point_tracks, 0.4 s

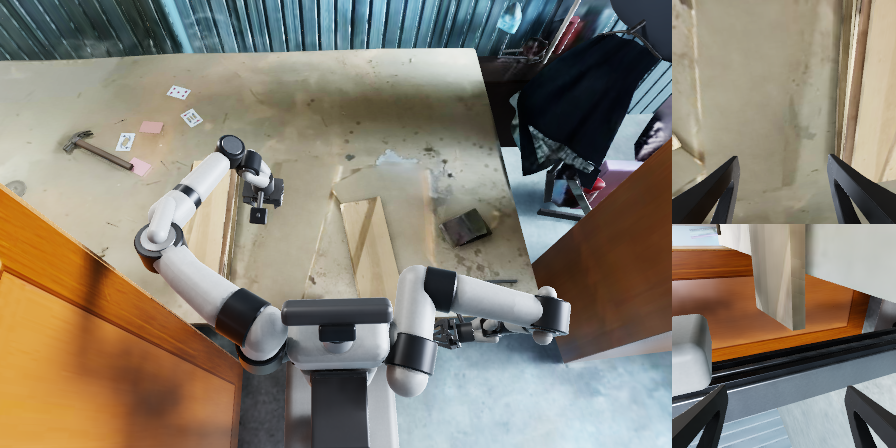R 276 341 1242, -93 20 30, 35 43 83, 77. L -203 -57 1172, -10 46 88, -99 -9 -7, 57. Camera 1292, -2 -46 -89
0: (468.3, 332.2, 1.206)
1: (424.5, 333.6, 1.202)
2: (430.0, 340.0, 1.282)
10: (262.5, 181.0, 1.066)
11: (251.2, 202.8, 1.169)
12: (278.4, 205.3, 1.174)

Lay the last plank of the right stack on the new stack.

0: (462.7, 331.3, 1.209)
1: (418.6, 327.2, 1.212)
2: (424.5, 335.5, 1.291)
10: (262.5, 180.9, 1.066)
11: (251.4, 202.8, 1.169)
12: (278.3, 205.3, 1.174)
